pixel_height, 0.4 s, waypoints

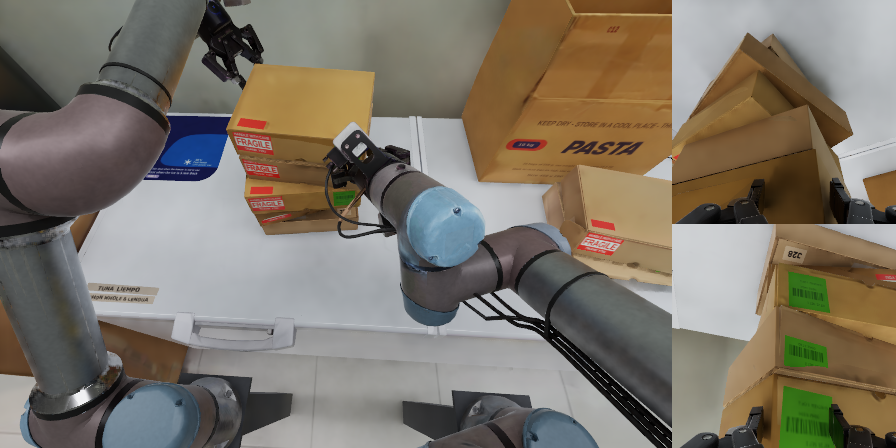R 25 438 396, -29 50 82, -94 0 -33, 55. L -193 434 618, 54 76 -36, 55 1 84, 56. Camera 769, -2 87 49, 100 2 0

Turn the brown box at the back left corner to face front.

R355157330500500500501 L256080335500500500501
